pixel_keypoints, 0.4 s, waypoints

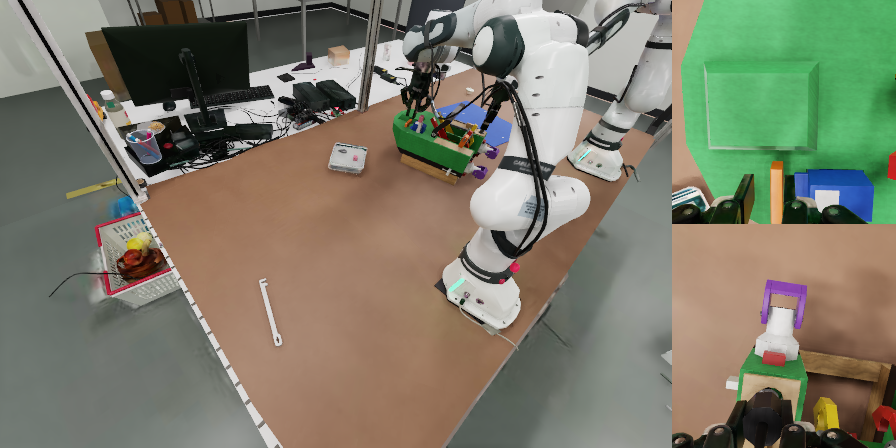R 616 -410 1195, -7 67 74, -43 65 -62, 28. L 312 -456 1197, -8 66 75, 82 47 -33, 25. Camera 752, 7 -67 -74

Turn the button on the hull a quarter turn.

R660315507646355499646358513 L582291497579339495570333496
